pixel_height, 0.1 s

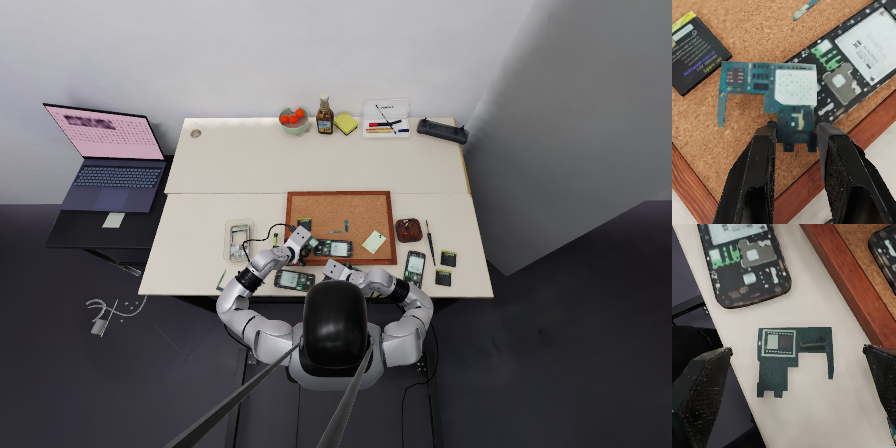R -23 956 263, -59 76 28, 44 1 90, 77. L -105 941 365, 43 76 48, 77 -3 -64, 23. Camera 1002, -1 90 44, 100 1 0

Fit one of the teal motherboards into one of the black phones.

R331279046500500500501 L308249056500521501495
